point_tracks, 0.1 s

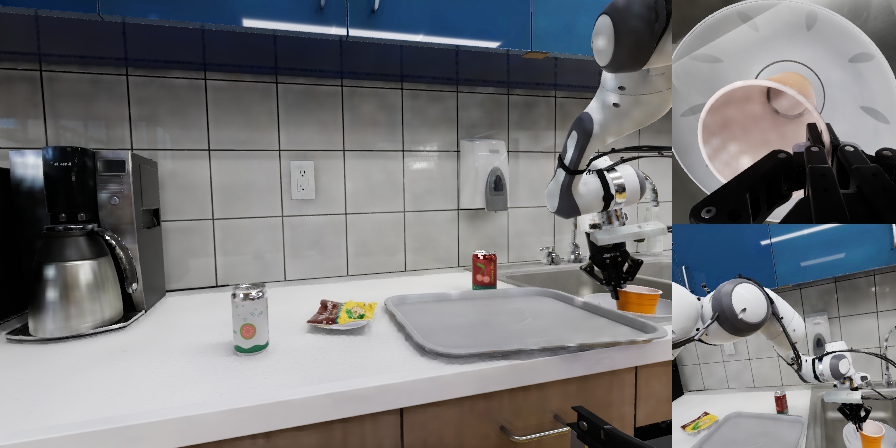R 702 176 817, 21 98 -1, -95 20 23, 7. Camera 234, -3 -100 -6
0: (606.8, 247.5, 0.819)
1: (623.4, 293.7, 0.814)
2: (610.8, 295.4, 0.820)

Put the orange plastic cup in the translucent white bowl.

0: (606.3, 247.8, 0.821)
1: (620.9, 294.1, 0.817)
2: (611.8, 295.3, 0.822)
